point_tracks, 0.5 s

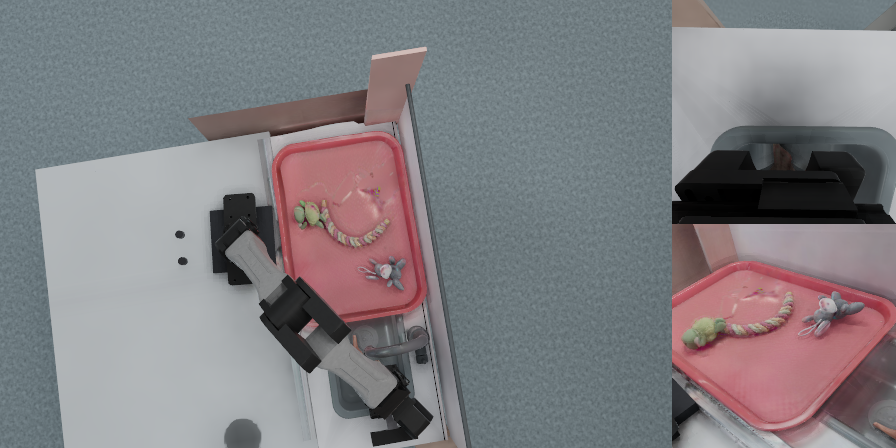R 97 333 1176, 3 32 95, -99 17 -3, 21. Camera 1168, 0 -11 -99
0: (381.8, 368.7, 1.063)
1: (387.8, 370.1, 1.177)
2: (369.9, 373.3, 1.176)

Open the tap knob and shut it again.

0: (382.7, 371.0, 1.040)
1: (392.4, 371.6, 1.154)
2: (367.4, 376.0, 1.153)
